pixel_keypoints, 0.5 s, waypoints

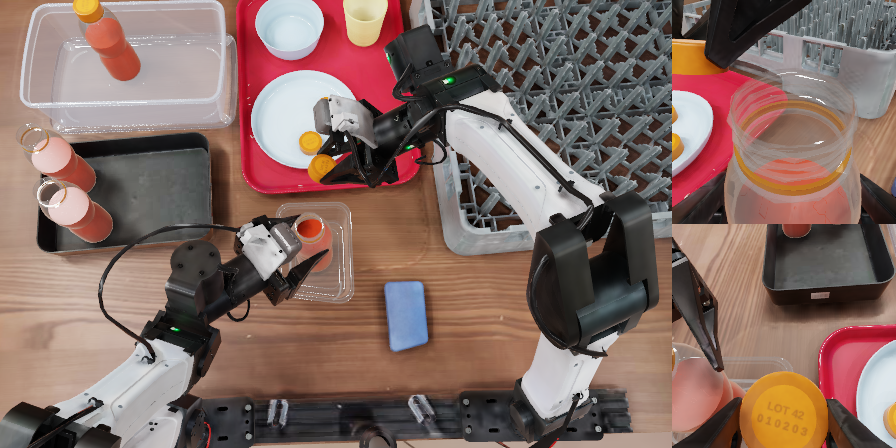R -11 -81 784, -79 32 51, -11 -91 41, 38. L -40 20 798, 77 -47 44, 60 77 -23, 59. Camera 890, 0 -30 -95

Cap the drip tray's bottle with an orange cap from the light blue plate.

R570418452497512439484456430 L401600518484567528456515529
